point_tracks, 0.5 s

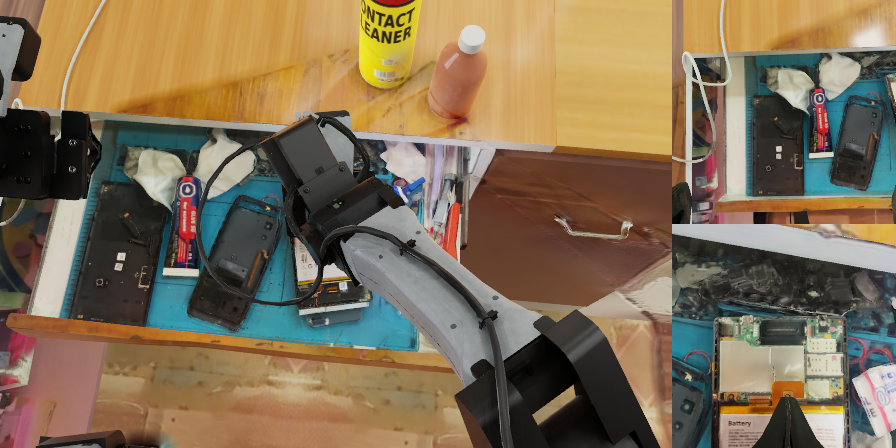R -12 -38 802, -7 -19 98, 99 -11 5, 0. L -261 -68 569, 6 -15 99, 99 9 -5, 98. Camera 823, 0 -32 -95
0: (332.7, 209.4, 0.685)
1: (318.2, 193.7, 0.802)
2: (334.5, 192.0, 0.803)
10: (-54.6, 151.8, 0.451)
11: (101.5, 152.1, 0.567)
12: (-31.2, 140.4, 0.572)

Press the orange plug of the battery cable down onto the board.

0: (333.0, 212.3, 0.690)
1: (319.9, 196.8, 0.807)
2: (336.1, 195.1, 0.808)
